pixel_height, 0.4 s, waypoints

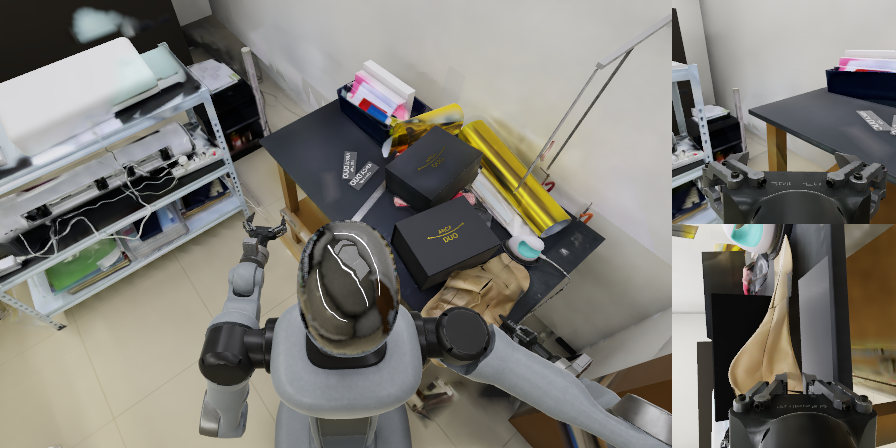R 510 1182 382, -47 31 82, 15 95 -27, 18. L -237 1109 731, 9 27 96, 100 2 -10, 102. Camera 1214, -1 85 53, 100 1 0

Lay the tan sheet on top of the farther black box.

R507322045507500504482
